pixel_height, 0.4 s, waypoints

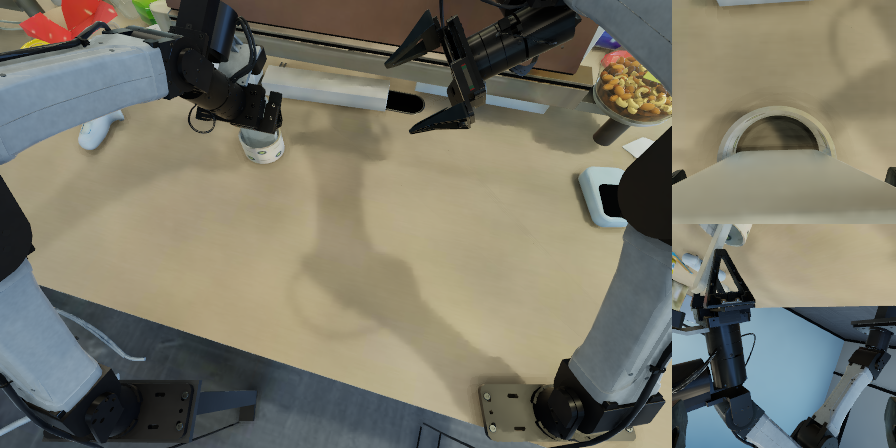R 91 333 363, -87 48 -11, 31 36 -88, 97. L -163 457 449, 16 86 49, 96 -2 -27, 97. Camera 562, -2 90 44, 100 2 0

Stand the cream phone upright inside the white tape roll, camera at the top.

R407094229500500500501 L245113127505499500501
